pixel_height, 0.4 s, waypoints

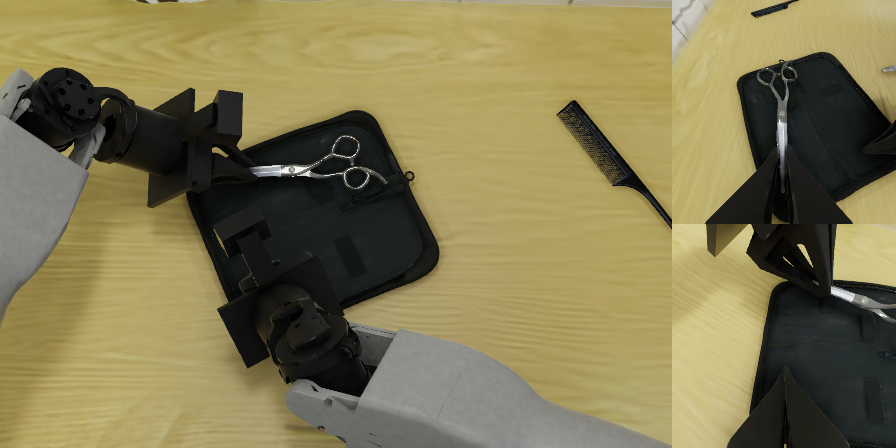R -78 984 292, -33 75 57, 87 1 50, 0. L -92 968 400, 74 67 1, 1 0 -100, 10. Camera 1003, 0 94 34, 100 0 0

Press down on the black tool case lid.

R258284015497499498500 L243172033500501500513
